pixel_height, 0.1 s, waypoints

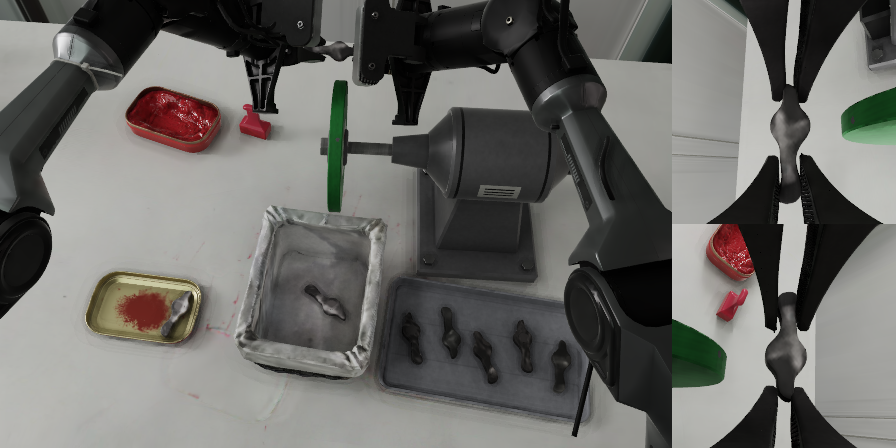R 34 508 546, -59 62 52, 4 -62 78, 7. L -27 506 548, 61 68 41, -5 55 -83, 11. Camera 724, 0 85 53, 100 0 0

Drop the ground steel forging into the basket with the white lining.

R367060210496499499493 L315057214497500501489
